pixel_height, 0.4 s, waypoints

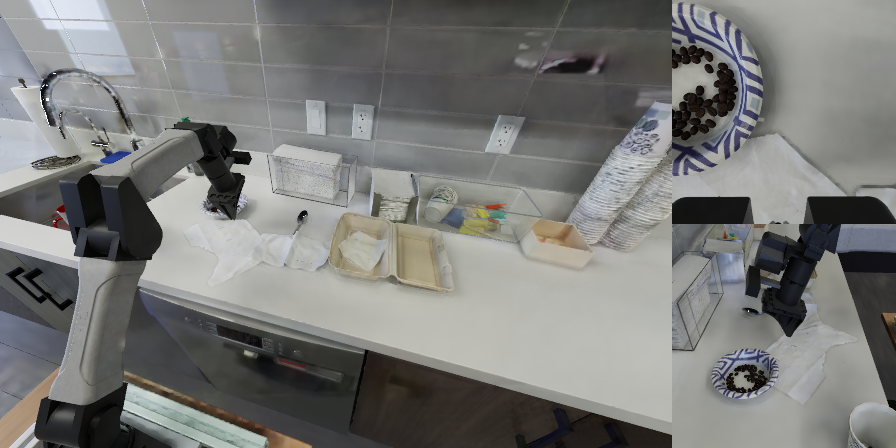R -292 417 574, 5 93 35, 99 0 -14, 5. Camera 482, 2 61 80, 100 -3 0

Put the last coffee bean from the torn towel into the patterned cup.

R155184178528460501495
